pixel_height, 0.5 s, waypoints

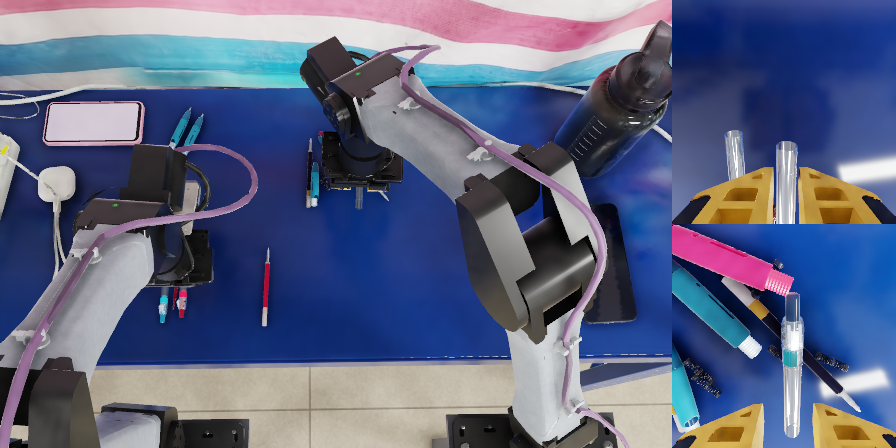R 40 818 347, 0 100 2, 100 0 -5, 21. L -190 820 228, 0 99 14, 100 0 1, 8. Camera 847, 1 94 33, 100 -1 0

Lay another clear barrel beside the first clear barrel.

R359191007500500501501 L187270009502500500513
